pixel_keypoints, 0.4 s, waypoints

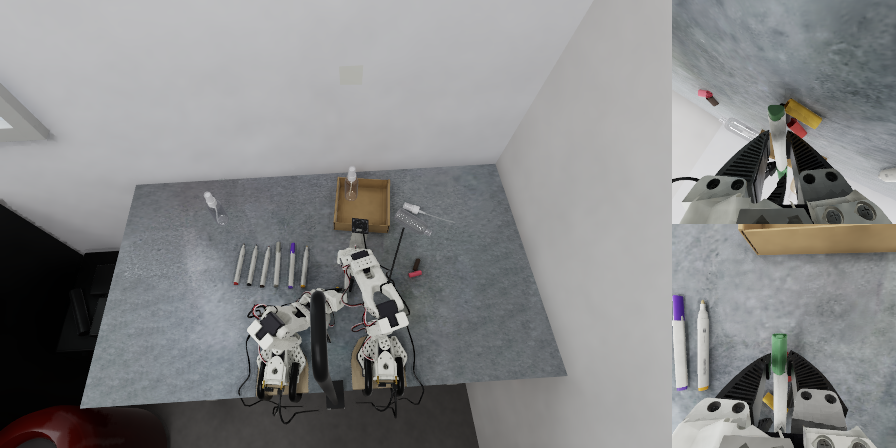R 41 87 896, -11 10 99, 99 11 10, 12. L 12 166 885, 52 -16 84, -85 -1 53, 11. Camera 891, -2 -48 -88

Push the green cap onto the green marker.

R524534482508545482525547482 L478625500503593493509595499
